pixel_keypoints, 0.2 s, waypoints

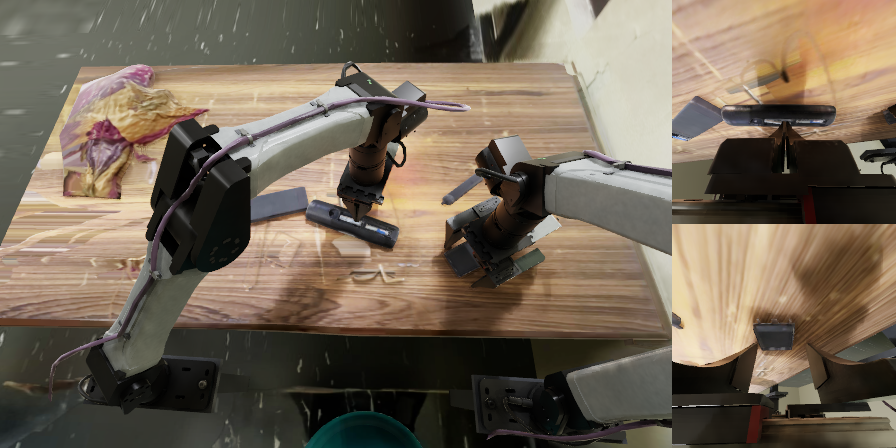R 233 68 633, 4 44 90, 44 80 -41, 80. L 43 -20 659, 5 42 91, 93 31 -19, 0. Camera 628, -4 -42 -91

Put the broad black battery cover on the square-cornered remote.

R650513507611519505643587508 L522438509526491508516486507
